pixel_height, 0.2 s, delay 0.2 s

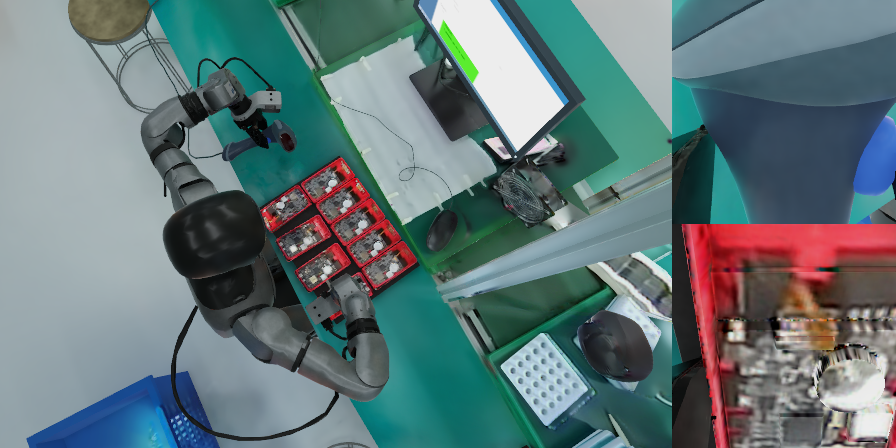R 21 1093 70, -1 100 -1, -53 0 85, 63. L -170 1030 453, 40 86 -32, 12 -39 -91, 53. Camera 1114, 0 97 22, 100 0 0

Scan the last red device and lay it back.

R344297020500499500459 L265137083500500500459
